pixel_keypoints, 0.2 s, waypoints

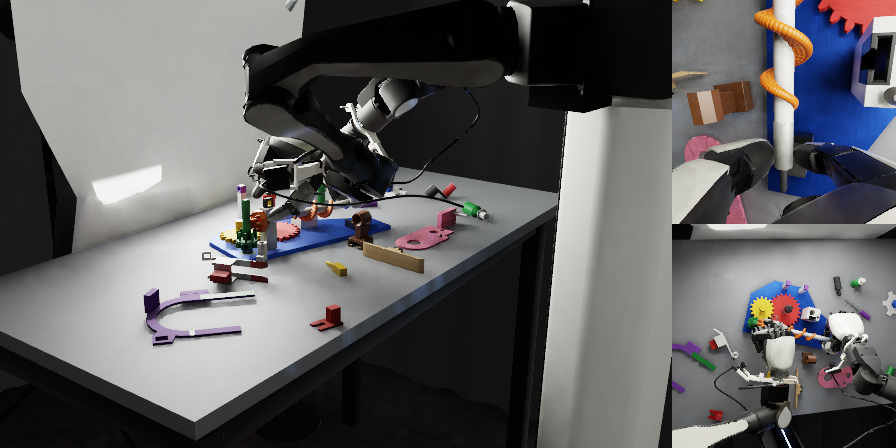R 27 -40 1523, 5 100 -1, -58 3 81, 13, tips -14 -91 78, -13 -52 83, -23 -74 14, -41 -74 7, -58 -73 -5. L -125 -36 1382, -52 72 47, -54 -70 47, 39, tips 12 -104 79, 13 -40 79, 18 -72 14, 35 -73 4, 53 -71 -3. Camera 492, 0 -95 -31

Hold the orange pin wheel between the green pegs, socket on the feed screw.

R510377500516468503509469496t500499500i500500500 L455376499421446501440478496t500501500i500499500r500500500
